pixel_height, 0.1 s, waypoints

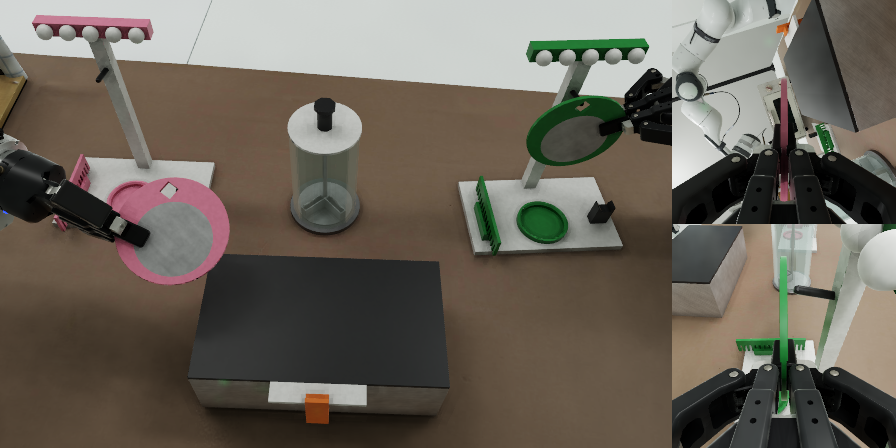R 376 542 568, -90 42 -4, -4 1 100, 6. L -222 544 380, 91 22 -34, -11 94 33, 6. Camera 733, 1 81 59, 100 -1 0

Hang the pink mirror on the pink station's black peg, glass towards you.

R603120185500499501494 L110223216517499511494
